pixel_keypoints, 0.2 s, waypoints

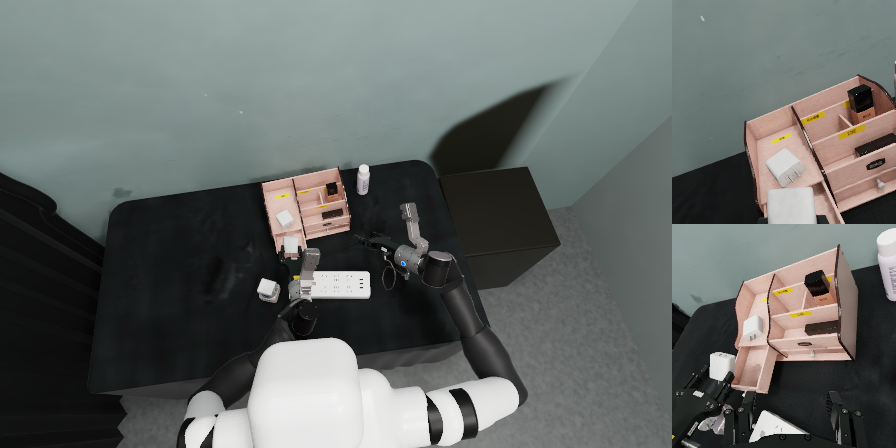R 87 38 1121, -65 -30 70, 75 -10 65, 68. L -140 80 1180, -23 -68 70, 94 5 35, 47. Camera 1240, -2 -45 -89

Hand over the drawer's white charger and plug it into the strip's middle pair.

R560540500520522503538516497 L461589505459539490453539502
